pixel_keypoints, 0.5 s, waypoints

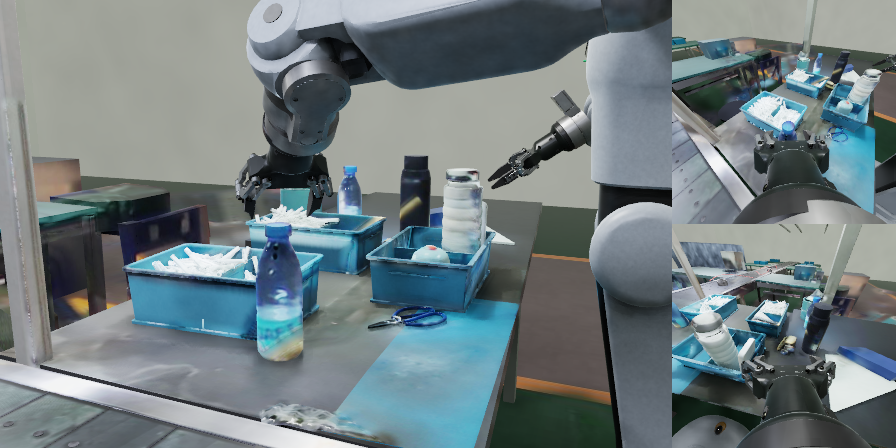R 344 -89 1359, -80 54 27, 17 -22 96, 102. L -73 -15 791, -17 47 86, 98 -4 22, 71. Camera 352, 0 -98 -20

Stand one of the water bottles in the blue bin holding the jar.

L451440556471508546415512551
